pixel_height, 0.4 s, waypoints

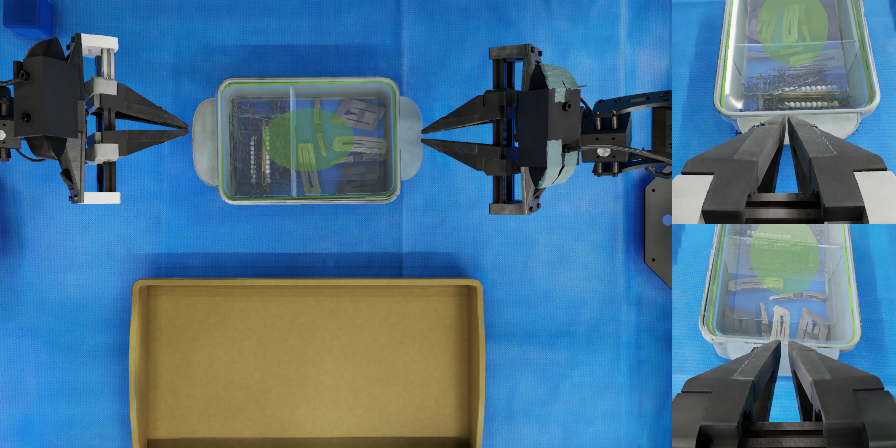R 111 583 87, -84 54 4, -4 -13 99, 0. L -146 589 94, 86 51 2, 1 2 -100, 0. Camera 699, 2 100 0, 100 -2 0

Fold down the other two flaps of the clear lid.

R441136102486504502500 L175134103498499503500
